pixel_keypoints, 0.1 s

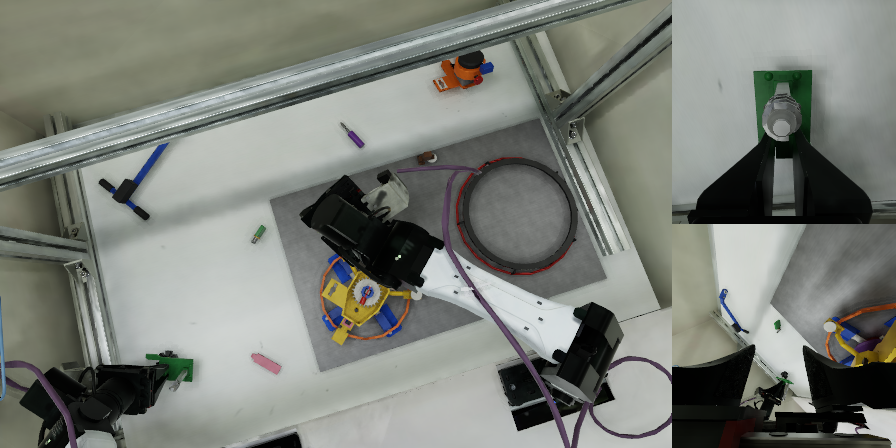R -24 2 816, -31 -32 90, 64 63 45, 75. L -332 279 861, -2 -10 100, -10 99 9, 15. Camera 956, 0 -19 -98

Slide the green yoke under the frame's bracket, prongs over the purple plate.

R499512518460434491490487512 L304741495331690493330676490
